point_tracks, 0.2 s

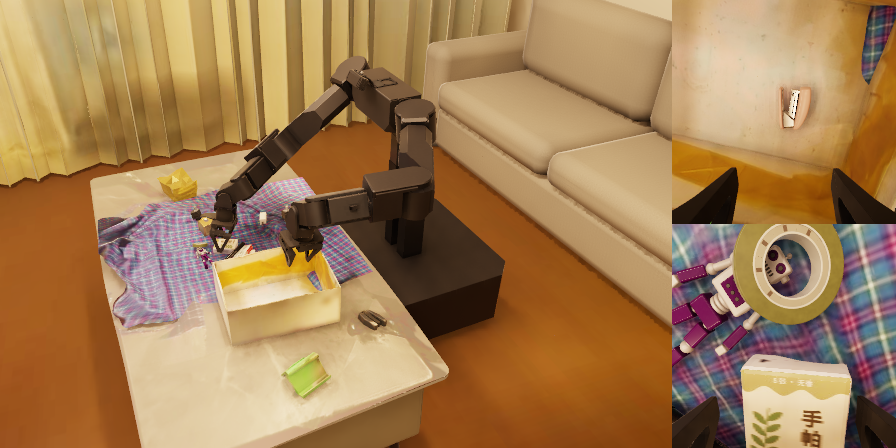R -366 63 1992, -15 90 41, 4 -41 91, 76. L -102 97 1671, -15 77 63, 87 -20 45, 53. Base. Camera 1200, 0 -83 -56
0: (225.3, 209.6, 1.942)
1: (219.3, 250.2, 1.948)
2: (225.5, 237.0, 2.036)
10: (303.3, 226.2, 1.595)
11: (310.2, 257.0, 1.687)
12: (286.1, 263.2, 1.654)
base: (0.000, 0.000, 0.000)

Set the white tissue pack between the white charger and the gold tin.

0: (225.4, 210.0, 1.942)
1: (219.6, 250.2, 1.950)
2: (225.4, 237.6, 2.033)
10: (303.2, 226.2, 1.595)
11: (310.4, 257.0, 1.687)
12: (285.8, 263.3, 1.654)
